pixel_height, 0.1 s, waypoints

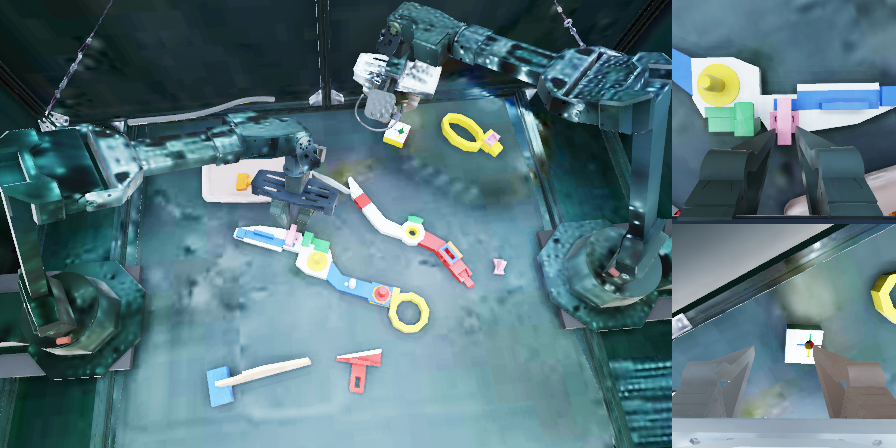R 108 714 547, 2 100 1, 93 -1 -36, 55. L -85 752 298, -9 94 -32, -95 1 30, 19. Camera 795, -1 93 37, 100 1 0

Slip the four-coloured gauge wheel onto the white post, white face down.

R388102076500504502501 L293225043500499500499
